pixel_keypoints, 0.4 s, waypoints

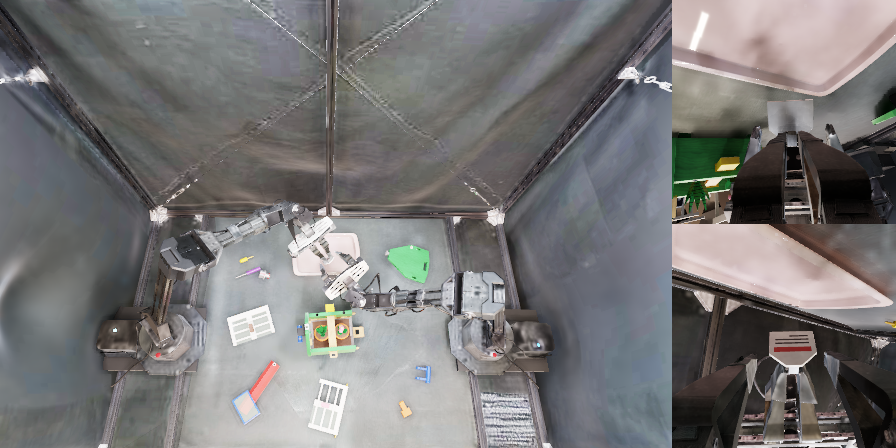R -18 116 1232, -47 -45 76, -78 62 -12, 53. L -28 104 1228, 43 66 62, 78 -62 11, 7. Camera 1243, 3 -44 -90

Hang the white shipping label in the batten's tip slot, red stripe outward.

R511585513503541513483566513 L473513500493547500489553500
